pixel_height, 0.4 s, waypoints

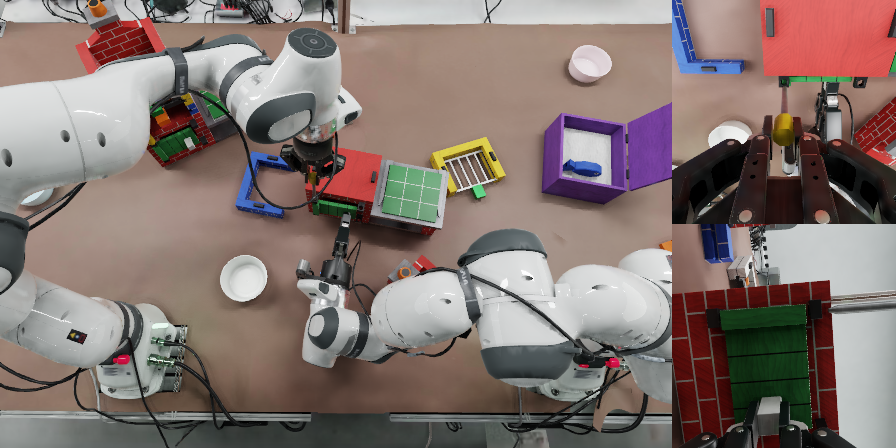R 28 966 341, 19 -1 98, 3 -100 -2, 19. L -49 795 378, -5 99 -13, 98 2 -20, 19. Camera 1063, 0 95 32, 100 0 0

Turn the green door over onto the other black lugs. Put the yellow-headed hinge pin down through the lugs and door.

R346219098500498499481 L313178269501500500482
